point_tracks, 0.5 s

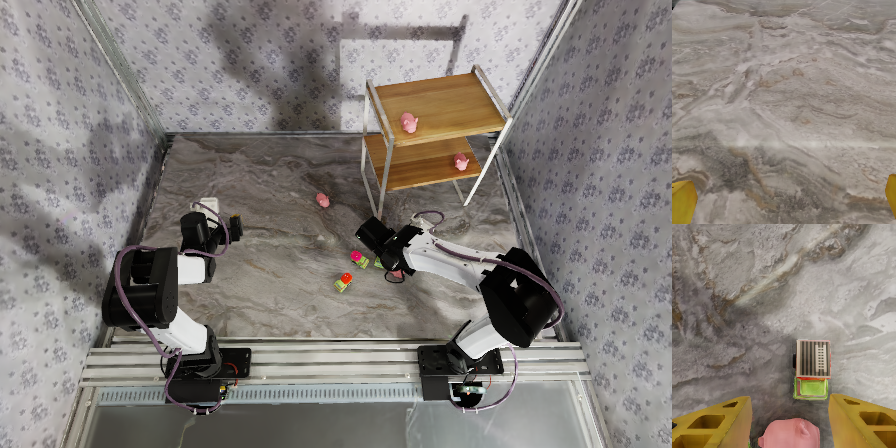R 188 71 971, 35 -2 94, 78 57 -28, 39. L -335 -14 1041, -6 -51 86, 100 -5 4, 93. Camera 959, 0 -51 -86
0: (398.9, 255.4, 0.858)
1: (398.2, 244.4, 0.979)
2: (416.7, 257.5, 0.963)
10: (207.0, 242.3, 0.938)
11: (237.4, 218.0, 1.043)
12: (197.0, 219.9, 1.039)

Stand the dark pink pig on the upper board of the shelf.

0: (399.1, 261.3, 0.872)
1: (402.0, 250.3, 0.991)
2: (419.9, 264.2, 0.971)
10: (207.0, 242.2, 0.938)
11: (237.4, 217.9, 1.043)
12: (196.9, 219.8, 1.038)
